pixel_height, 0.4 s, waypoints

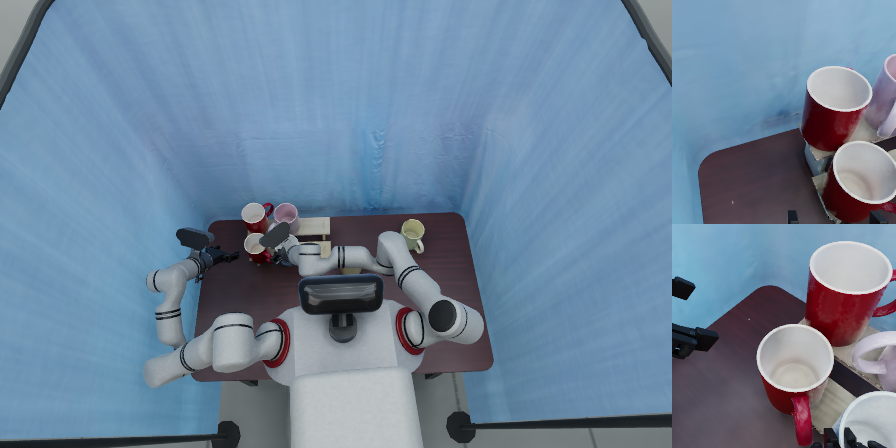R -208 1232 534, -40 82 40, 71 1 70, 7. L -370 1186 520, 19 79 58, 95 -1 -30, 62. Camera 1387, -1 89 46, 100 1 0

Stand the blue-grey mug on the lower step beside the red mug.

R278252155501500500493 L227251202500500500501
